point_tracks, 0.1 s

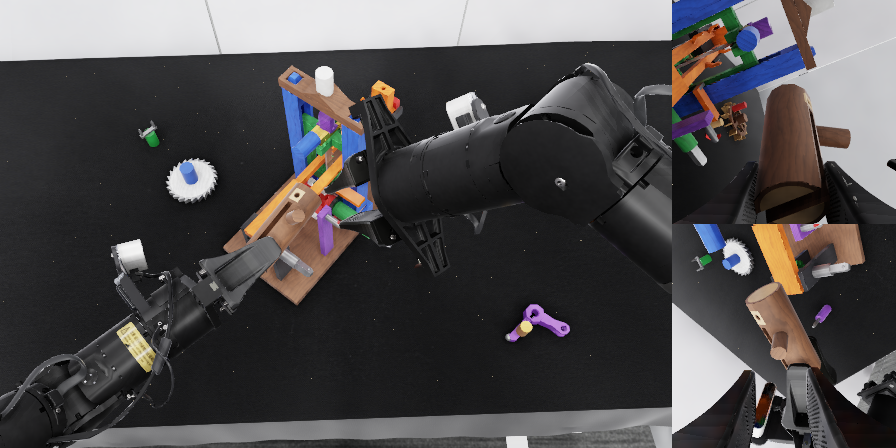R 12 -19 491, -55 13 82, 38 92 12, 26. L -75 31 563, 75 -57 33, 26 -21 -94, 34. Camera 704, -2 -47 -88
0: (448.3, 174.8, 0.392)
1: (339.6, 177.7, 0.488)
2: (359.8, 226.3, 0.494)
10: (158.6, 330.5, 0.523)
11: (264.9, 250.5, 0.538)
12: (257.7, 259.1, 0.589)

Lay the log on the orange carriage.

0: (428.6, 171.5, 0.403)
1: (321.1, 179.9, 0.496)
2: (339.7, 229.7, 0.499)
10: (156.8, 331.4, 0.522)
11: (261.0, 253.6, 0.552)
12: (258.4, 256.8, 0.570)
